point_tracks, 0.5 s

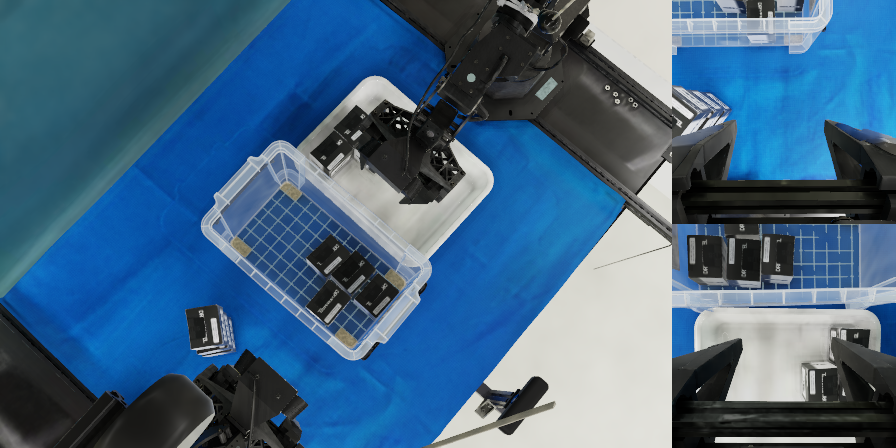R 72 -64 1052, -39 47 79, -73 -68 5, 69. L -88 220 936, 33 -19 93, 75 65 -13, 69. Camera 1230, 0 -20 -98
0: (426.8, 132.6, 0.957)
1: (409.0, 201.0, 1.050)
2: (363.6, 158.9, 1.054)
10: (223.7, 438.6, 0.825)
11: (293.5, 419.3, 0.930)
12: (242.1, 372.1, 0.942)

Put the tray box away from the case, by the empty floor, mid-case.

0: (439.7, 106.2, 0.996)
1: (416.9, 171.2, 1.092)
2: (375.4, 127.9, 1.092)
10: (223.7, 438.7, 0.825)
11: (293.6, 419.6, 0.930)
12: (242.0, 372.1, 0.942)
